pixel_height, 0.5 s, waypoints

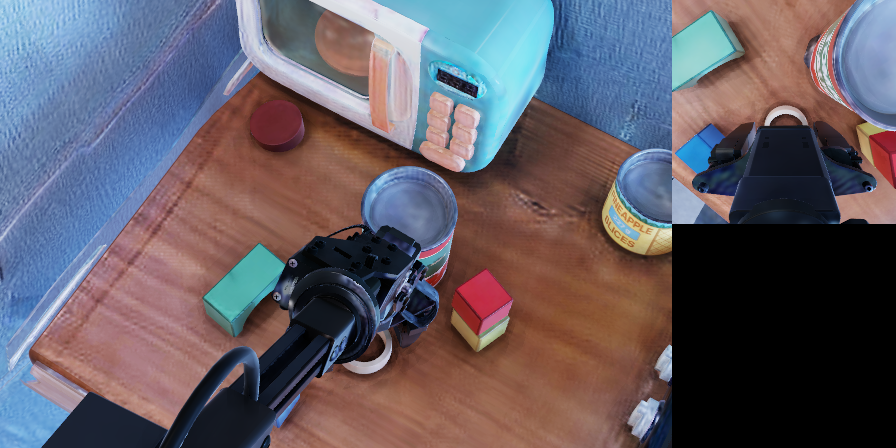R 18 755 286, -3 100 9, 95 0 31, 51. Camera 781, 0 89 45, 100 0 0

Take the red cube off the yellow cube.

R458334095500477499501
